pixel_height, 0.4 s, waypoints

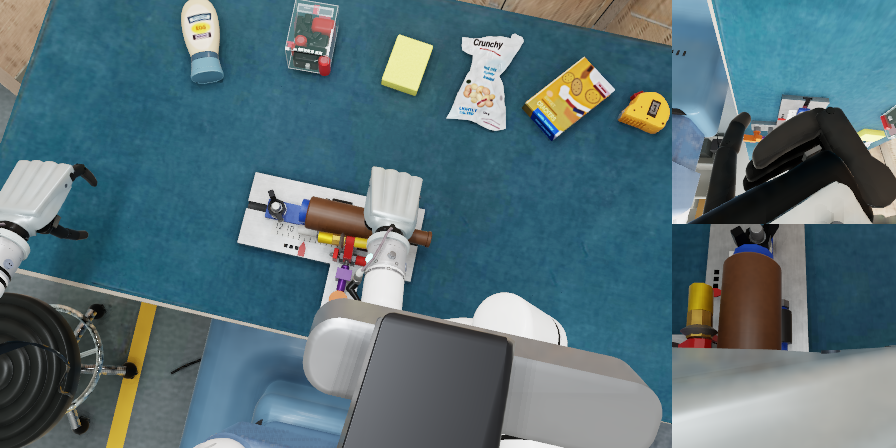R 57 1033 237, -49 86 13, 23 -2 97, 0, tips -28 96 126, -33 110 128, -30 80 72, -46 83 67, -64 89 60. L -382 935 210, 57 82 -5, 9 0 100, 71, tips 36 59 138, 39 144 136, 32 81 71, 49 85 65, 65 90 57. Camera 1125, 0 98 19, 100 0 0

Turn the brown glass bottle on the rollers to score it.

R364216093498499500500t500499501i500500500 L086209189500499500505t500500500i500500500r500500500
